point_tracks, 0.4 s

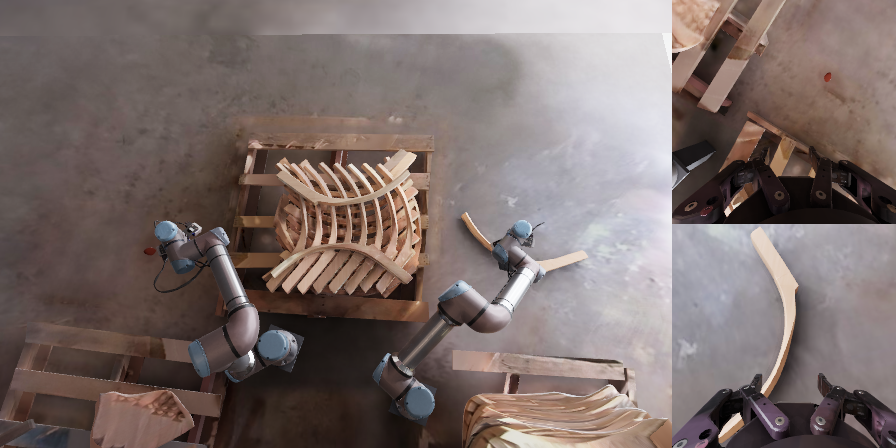R 816 120 2258, 10 32 94, -23 93 -29, 87. L -608 122 1985, 3 32 95, -41 -86 30, 65. Camera 2353, -3 -31 -95
0: (511.9, 241.8, 2.145)
1: (507.1, 238.6, 2.274)
2: (504.3, 259.6, 2.242)
10: (182.7, 245.2, 1.871)
11: (189.0, 244.1, 1.998)
12: (195.4, 261.9, 1.972)

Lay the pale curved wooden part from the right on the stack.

0: (534.2, 250.2, 2.174)
1: (532.7, 247.3, 2.298)
2: (530.0, 268.3, 2.266)
10: (182.7, 245.1, 1.871)
11: (189.0, 244.2, 1.998)
12: (195.4, 261.8, 1.972)
